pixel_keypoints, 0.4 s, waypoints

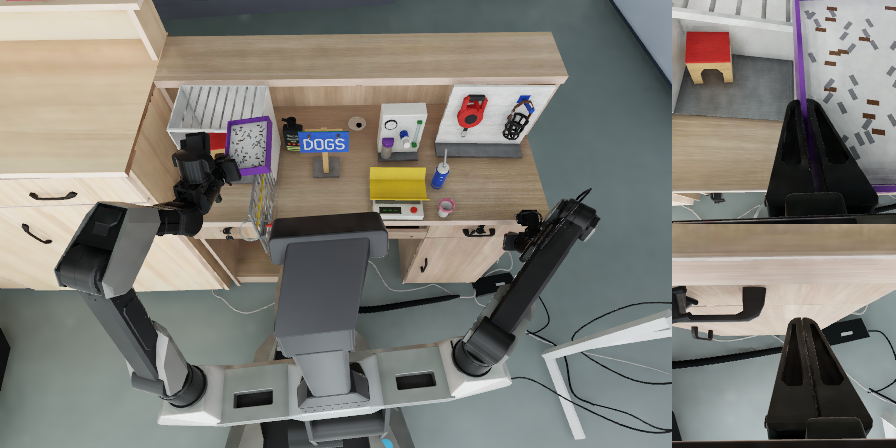R 539 31 1144, 1 -31 95, 100 -1 -1, 0. L -259 -156 873, 6 -63 77, 99 -9 -15, 3. Camera 997, -2 -46 -89

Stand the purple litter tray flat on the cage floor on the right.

L352451518376407513370407512
